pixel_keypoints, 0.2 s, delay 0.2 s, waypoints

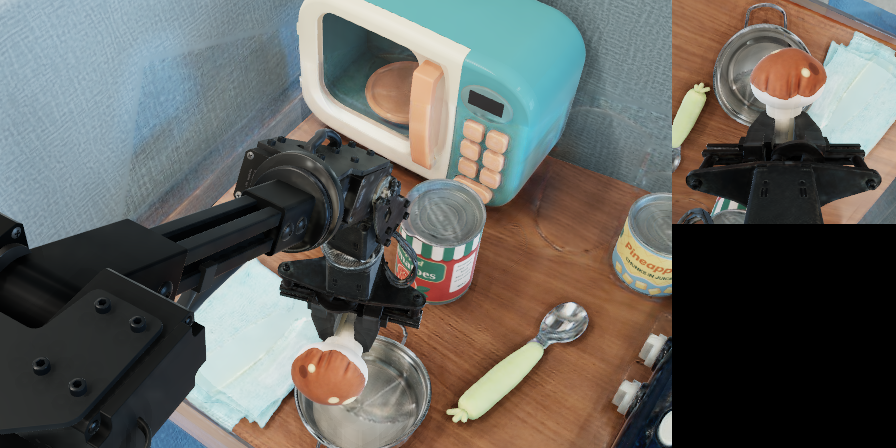R 9 74 622, -1 62 78, -96 -22 16, 18. Camera 608, 0 -61 -79

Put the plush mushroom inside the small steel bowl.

R530541490541691497514681493
